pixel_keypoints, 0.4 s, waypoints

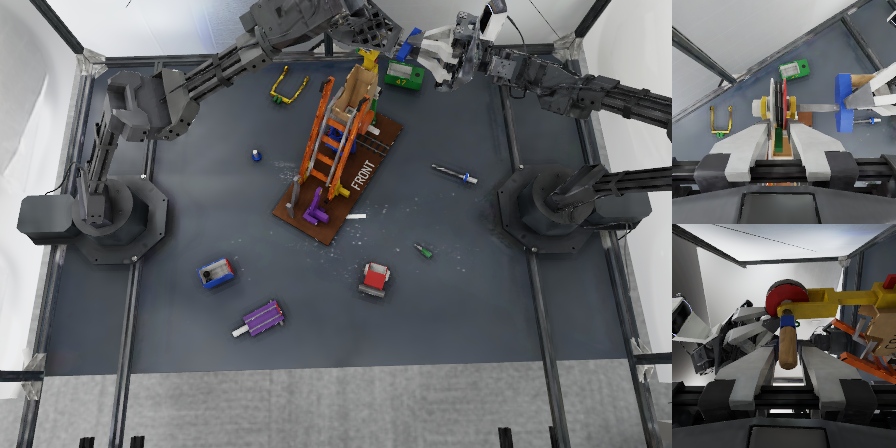R 133 -304 783, -96 -25 8, -1 31 95, 20. L 46 -327 775, 27 -22 94, 86 49 -14, 16. Camera 968, -1 -30 -95

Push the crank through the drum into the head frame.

R647262495579233508577245484 L509196500533221501523213498
